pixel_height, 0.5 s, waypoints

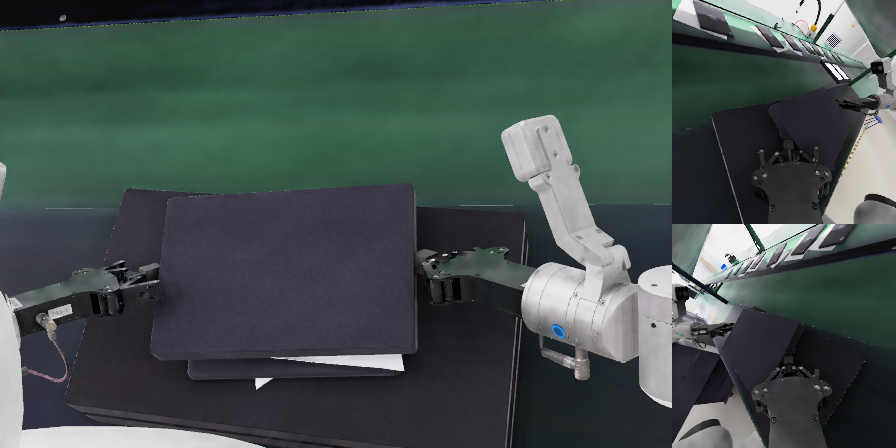R -58 729 348, -71 48 52, 70 51 50, 0. L -323 729 358, 74 49 46, 67 -51 -54, 0. Camera 859, -17 87 47, 98 19 0

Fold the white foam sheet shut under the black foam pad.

R423291120502498501500 L157301122502502498500
